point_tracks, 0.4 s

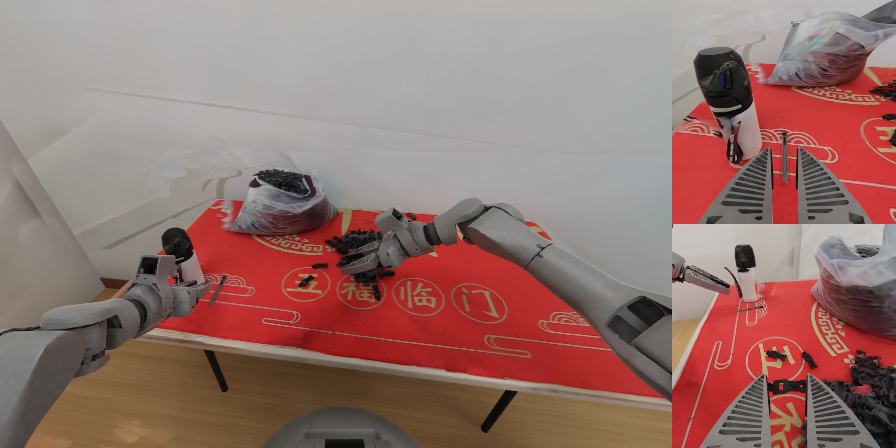R 36 110 763, -76 35 55, 32 -52 79, 49. L -348 156 699, 0 2 100, 100 2 0, 32. Base. Camera 605, 1 -84 -55
0: (385.2, 250.2, 0.697)
1: (345.0, 271.3, 0.735)
2: (352.1, 255.5, 0.790)
10: (173.1, 296.3, 0.579)
11: (211.0, 284.9, 0.699)
12: (191.0, 284.5, 0.699)
base: (0.000, 0.000, 0.000)

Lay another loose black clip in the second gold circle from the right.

0: (405.3, 255.2, 0.676)
1: (366.3, 266.5, 0.747)
2: (370.5, 260.7, 0.766)
10: (168.1, 293.5, 0.560)
11: (208.3, 282.4, 0.680)
12: (187.1, 282.0, 0.680)
